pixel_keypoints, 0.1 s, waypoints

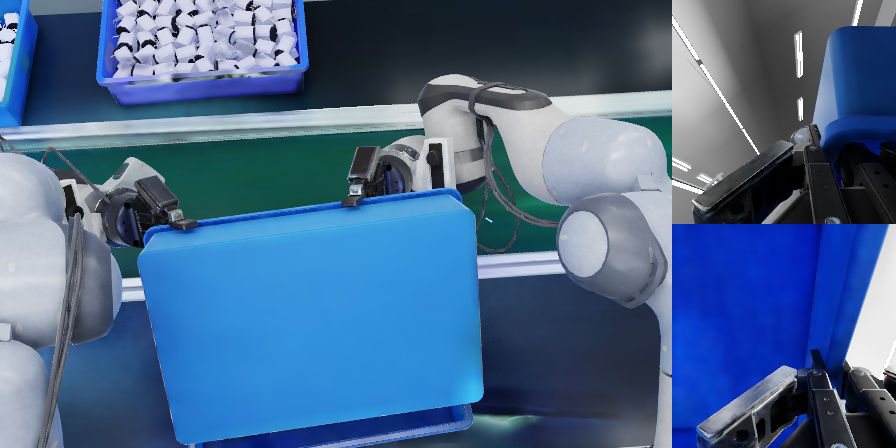R 21 -22 855, -36 28 -89, -10 -96 -26, 12. L -189 8 840, 70 10 -71, 13 96 26, 12. Camera 1081, 0 -44 -90

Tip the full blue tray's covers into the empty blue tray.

R546432467519494471517473470 L299491464350533467347512467
